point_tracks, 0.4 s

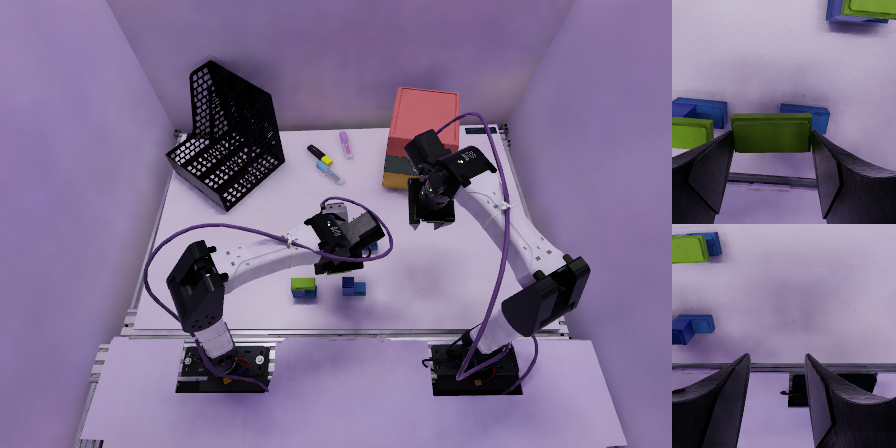R 205 -2 857, 3 21 98, 100 -1 -2, 43. L 5 98 921, -1 5 100, 99 -13 2, 61. Camera 952, -2 -52 -86
0: (437.4, 210.0, 0.739)
1: (411.1, 223.1, 0.857)
2: (438.7, 222.8, 0.856)
10: (338.9, 266.7, 0.801)
11: (354.2, 261.5, 0.922)
12: (321.8, 265.8, 0.921)

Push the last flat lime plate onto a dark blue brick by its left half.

0: (437.3, 210.0, 0.739)
1: (411.1, 223.1, 0.857)
2: (438.7, 222.8, 0.856)
10: (350.9, 274.2, 0.785)
11: (364.6, 267.6, 0.903)
12: (336.8, 269.0, 0.906)
